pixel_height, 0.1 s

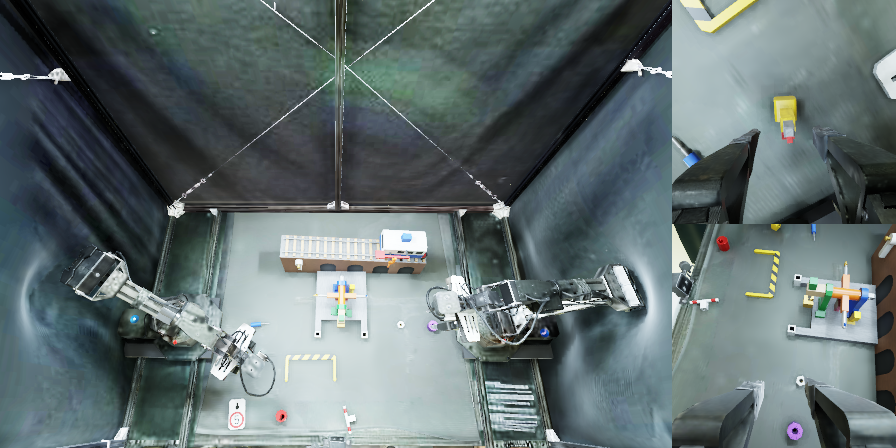R 243 943 200, -59 81 -6, -11 -1 99, 31. L -259 1163 129, 22 97 -13, -50 0 -86, 40. Camera 1228, 0 90 44, 100 0 0

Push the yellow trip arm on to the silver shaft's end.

R433318285500500500501 L247359063501501500501
